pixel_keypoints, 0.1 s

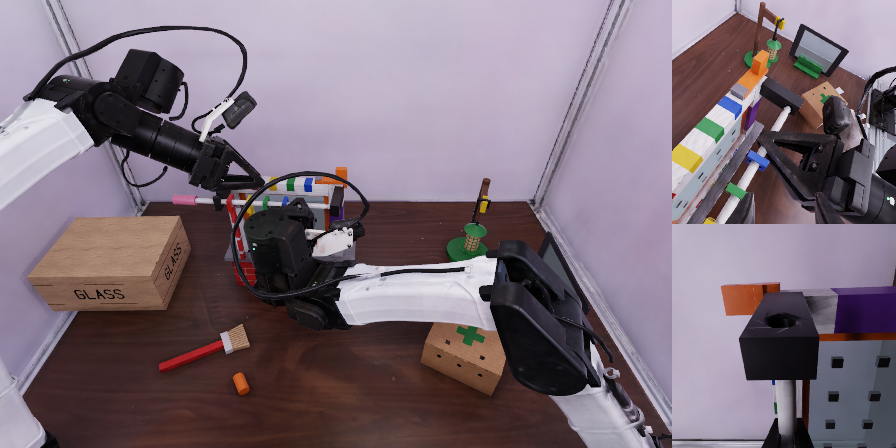R -62 -31 654, 10 -63 77, 1 77 63, 9. L -128 -70 594, 83 33 45, 34 35 -88, 37. Camera 663, -1 -77 -64

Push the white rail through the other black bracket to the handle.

R451545501468465503469481498 L339384500420440496415426503
